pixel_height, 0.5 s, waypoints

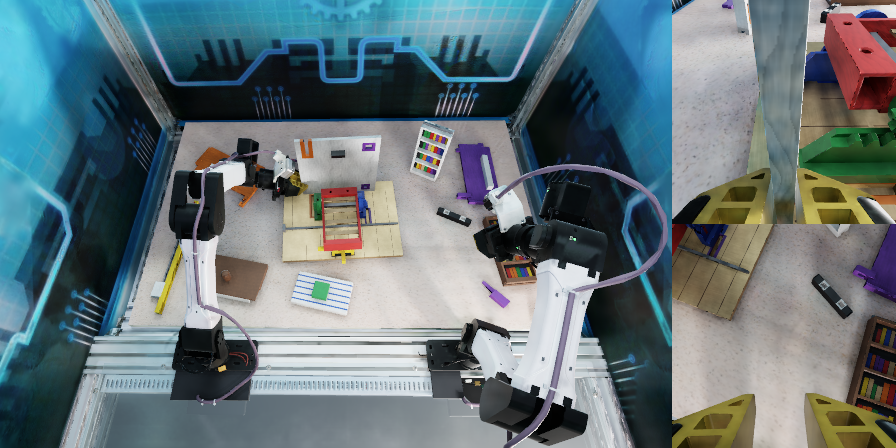R 299 688 349, -24 81 53, 91 0 42, 22. L -112 886 620, 95 32 4, 4 0 -100, 8. Camera 942, -2 88 48, 100 2 0

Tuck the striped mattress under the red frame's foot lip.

R487235254500500500501 L303185055500499500522
